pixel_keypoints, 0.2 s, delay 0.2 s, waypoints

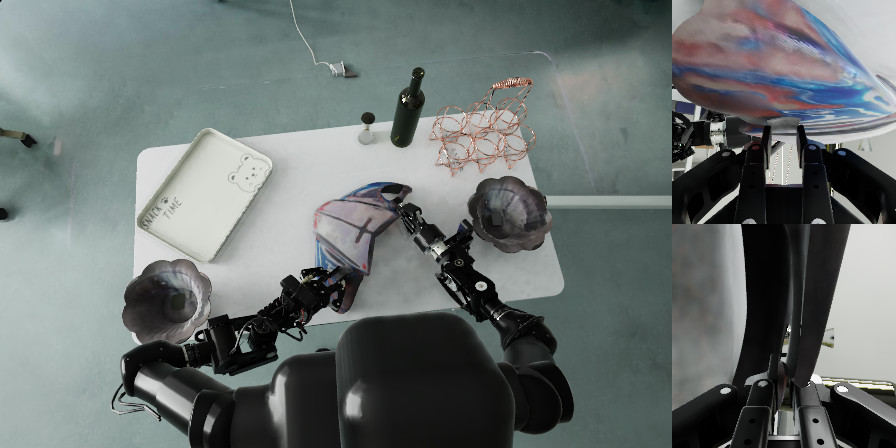R 174 -59 1174, -54 -72 45, -9 -48 -87, 10. L 11 130 1084, 65 -42 64, -72 -63 31, 26. Camera 1166, -1 -31 -95

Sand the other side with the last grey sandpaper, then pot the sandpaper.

R588518504562475503562470511 L474613498505574493510583500
